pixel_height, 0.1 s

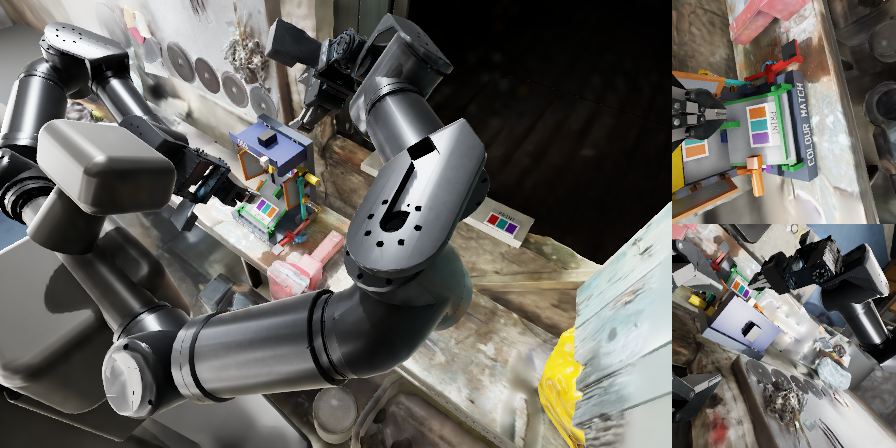R -69 387 613, -55 67 50, 17 -50 85, 84. L -207 660 634, 43 79 44, -65 -6 75, 0. Camera 824, 0 77 64, 100 0 0

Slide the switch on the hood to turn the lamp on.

R300105437500500500501 L258191201517524498500
